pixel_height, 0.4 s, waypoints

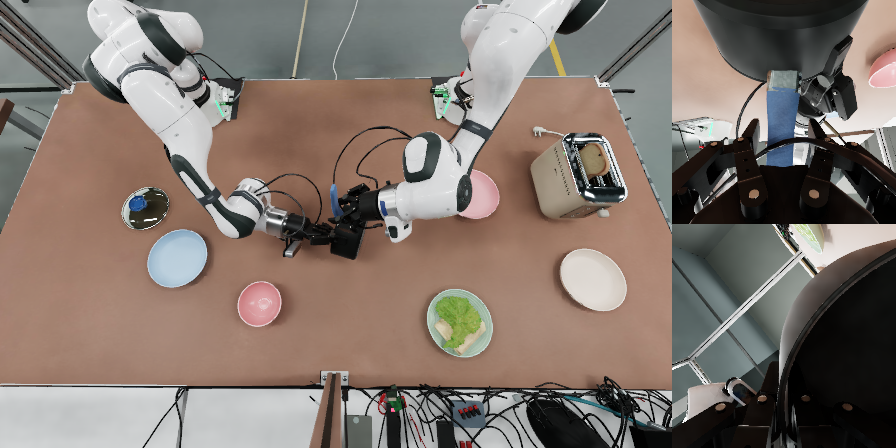R 9 787 230, 96 -4 -29, 22 74 63, 7. L -12 715 291, -71 68 17, -28 -6 -96, 55. Camera 940, -1 94 33, 100 1 0

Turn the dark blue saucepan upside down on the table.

R343240153500500500493 L336211223500500499499
